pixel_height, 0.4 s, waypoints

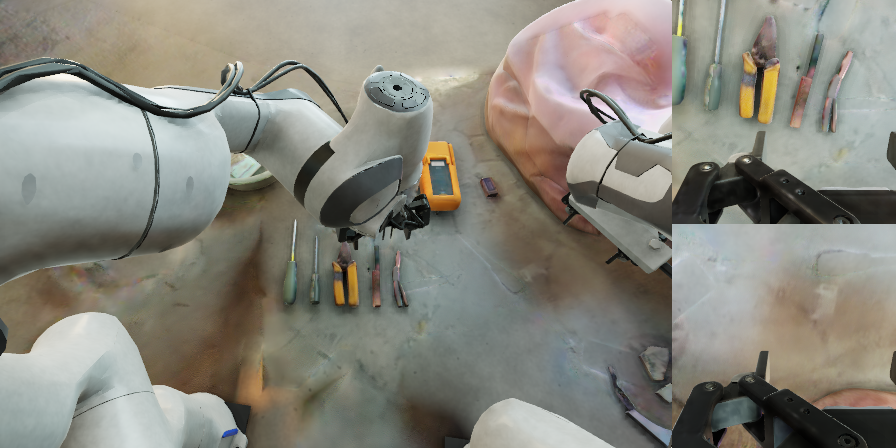R 422 670 328, -1 100 0, -57 0 82, 87. L 68 669 332, 3 100 -1, 98 -3 19, 87. Camera 853, -1 88 48, 100 1 0

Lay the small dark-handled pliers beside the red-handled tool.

R588241182500500500501 L374241184500501503501
